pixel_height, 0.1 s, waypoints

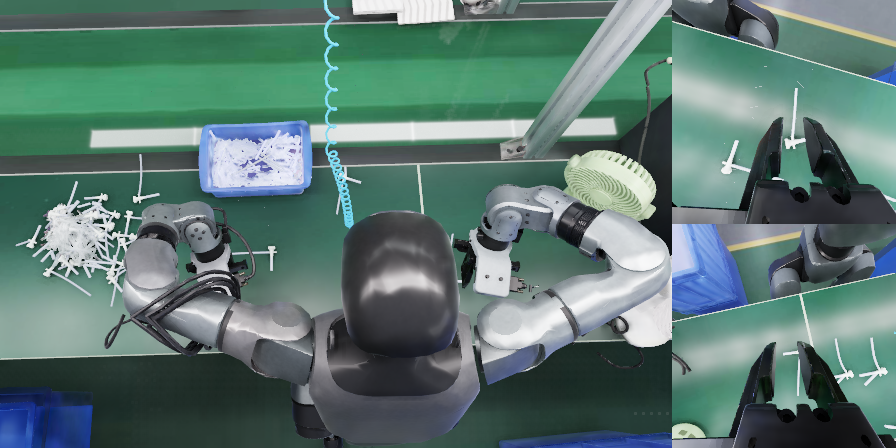R 231 866 174, -9 88 -47, -98 0 20, 22. L -186 921 166, 16 85 -51, -95 0 -30, 22. Camera 965, 0 95 31, 100 0 0

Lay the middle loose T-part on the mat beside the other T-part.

R474284099500500500499 L230296017500500502501
